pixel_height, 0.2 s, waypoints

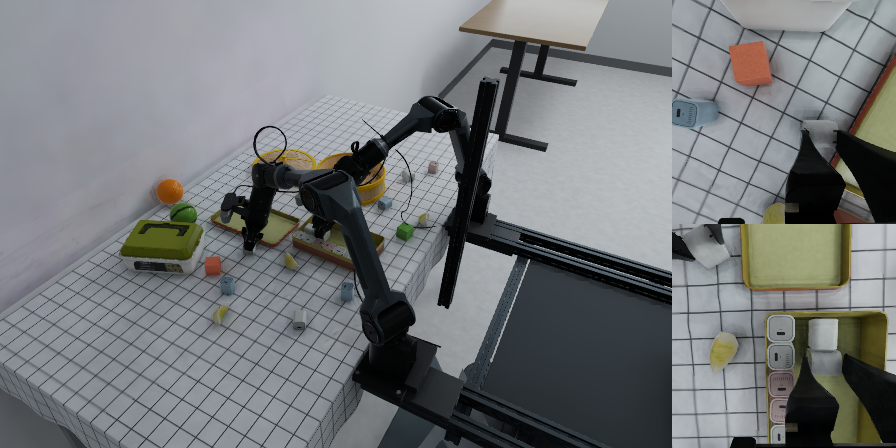R -30 836 1055, -28 95 15, 50 1 87, 41. L -223 839 1007, -30 95 1, 5 1 100, 34. Camera 875, 0 61 79, 100 -1 0

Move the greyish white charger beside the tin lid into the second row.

R323223060500500500508 L248228079502499500488
